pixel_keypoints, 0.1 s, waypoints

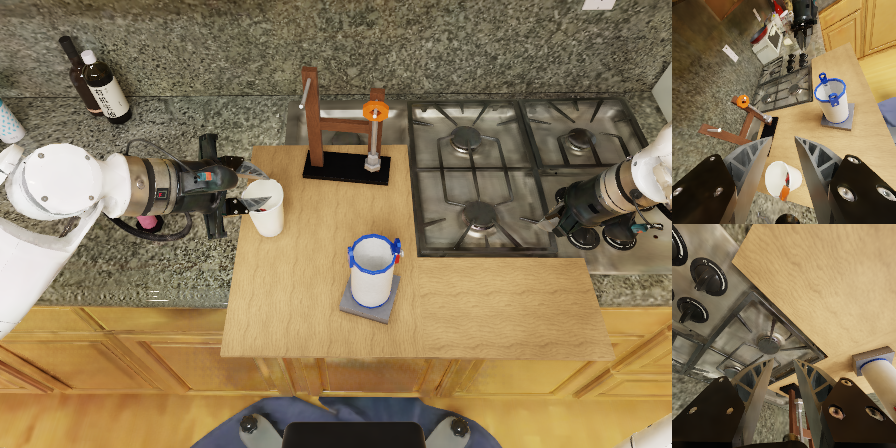R 376 -13 857, -26 27 93, -71 60 -37, 27. L -113 -55 735, 70 -2 72, 10 99 -7, 27. Camera 877, -3 -57 -82

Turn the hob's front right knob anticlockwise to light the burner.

R778458525743479522726495531 L356443499428473499426423500
